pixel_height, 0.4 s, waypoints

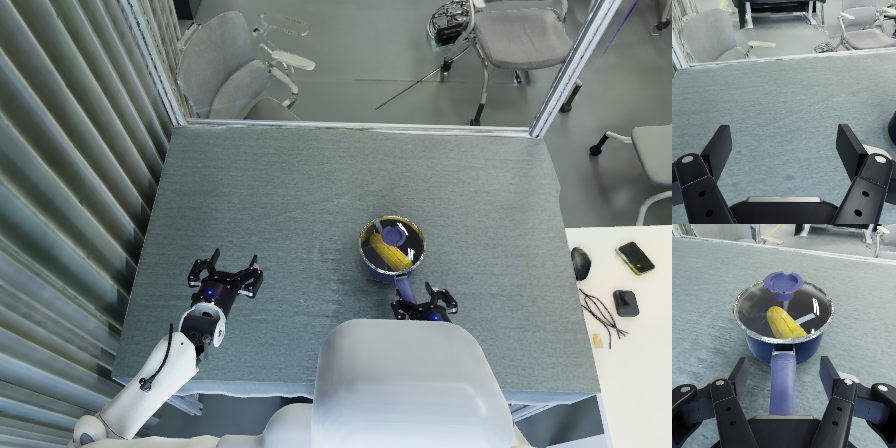R 177 1083 420, -20 52 83, 97 0 24, 69. L -219 970 459, 17 36 92, 98 0 -19, 82. Camera 1227, 0 88 48, 100 0 0

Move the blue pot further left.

R413290145500500500501 L191263269505484499501
